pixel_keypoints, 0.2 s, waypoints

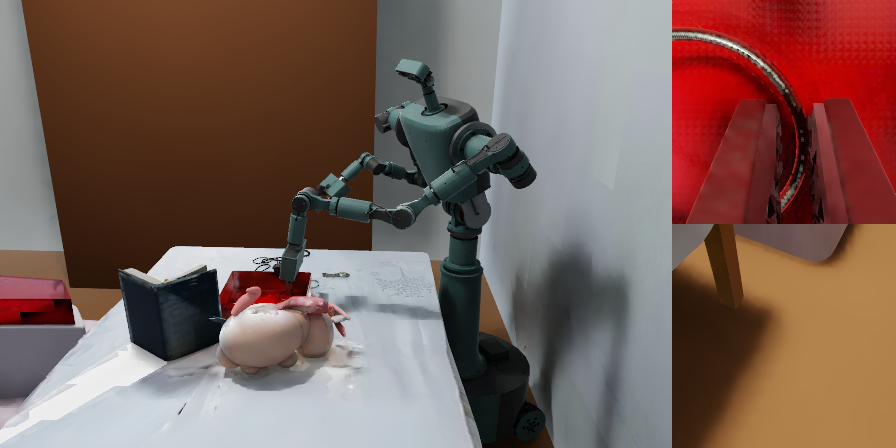R -85 -72 2386, -73 68 -3, -36 -34 87, 86. L -142 200 1798, -15 92 36, 14 -34 93, 5. Camera 837, 0 -94 -34

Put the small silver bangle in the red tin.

R501443501483480501475467501 L458550502454602500452606505
